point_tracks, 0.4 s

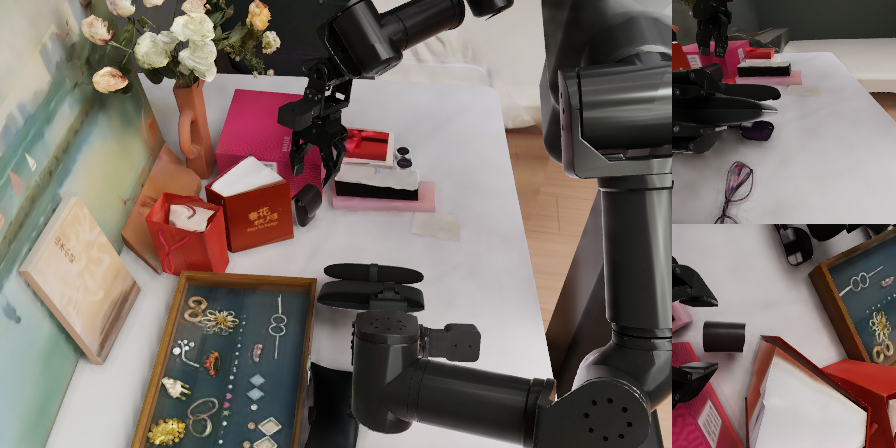R -46 -91 1366, -19 86 48, -83 -40 38, 57. L 83 130 1148, 6 -21 98, -5 98 21, 25. Camera 1035, 0 -69 -72
0: (323.2, 119.3, 1.308)
1: (328.7, 184.3, 1.351)
2: (296.1, 169.6, 1.381)
10: (387.9, 330.2, 1.031)
11: (386.5, 317.1, 1.153)
12: (388.1, 290.9, 1.143)

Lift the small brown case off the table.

0: (320.4, 131.4, 1.320)
1: (325.3, 195.5, 1.362)
2: (293.6, 180.3, 1.392)
10: (409.3, 323.1, 1.045)
11: (406.4, 302.2, 1.164)
12: (407.1, 290.6, 1.159)
